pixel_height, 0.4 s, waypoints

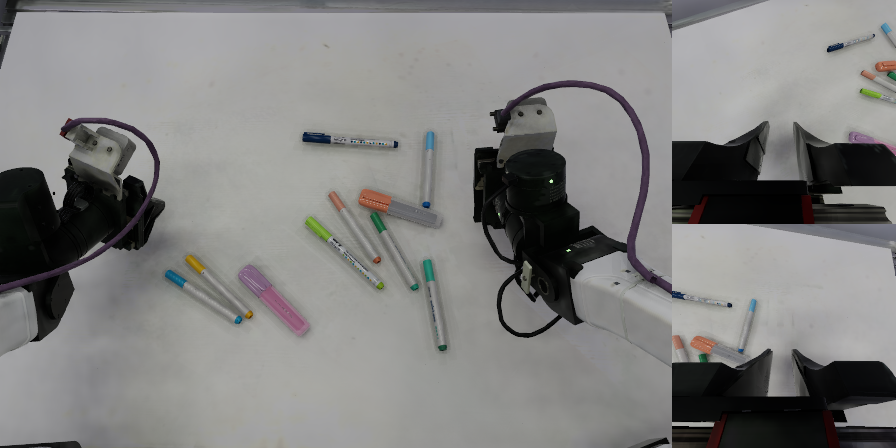R 211 718 379, -1 53 85, 99 -8 7, 28. L -260 723 360, 39 45 80, 90 -1 -43, 42. Camera 802, -1 91 41, 100 1 0

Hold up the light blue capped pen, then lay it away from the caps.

R453176076491518507499 L172194093499548500501
